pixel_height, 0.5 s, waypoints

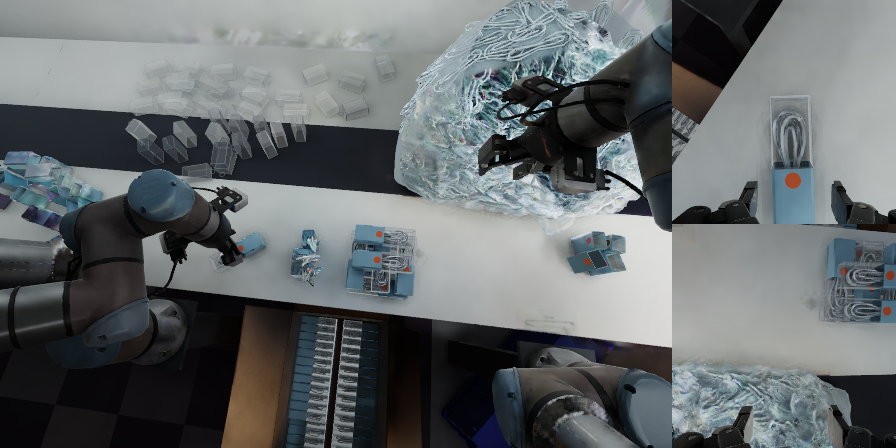R 275 498 261, -12 98 13, -98 -14 11, 62. L -288 688 175, 0 100 0, -44 0 90, 62. Camera 754, -5 95 31, 100 6 0

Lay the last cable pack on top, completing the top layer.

R500170256500500500501 L234246061500500500501
